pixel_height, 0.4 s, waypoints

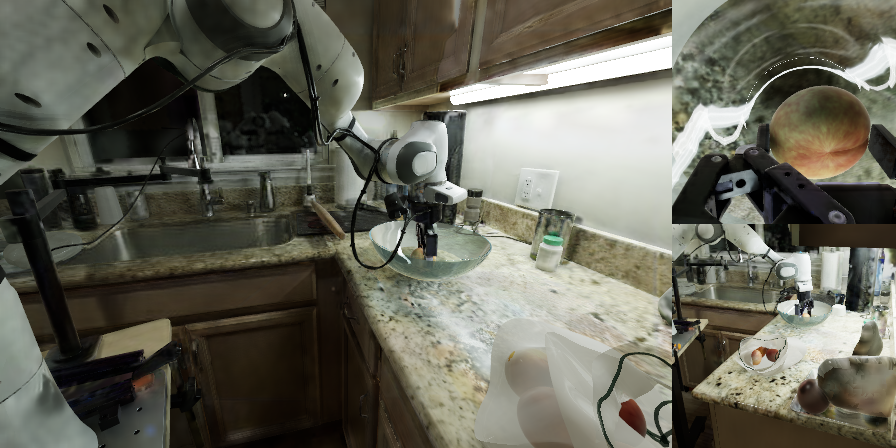R 234 317 657, 8 100 3, 10 -4 99, 76. Camera 350, 0 31 95, 100 1 0

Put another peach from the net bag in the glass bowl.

R441236123500500500512
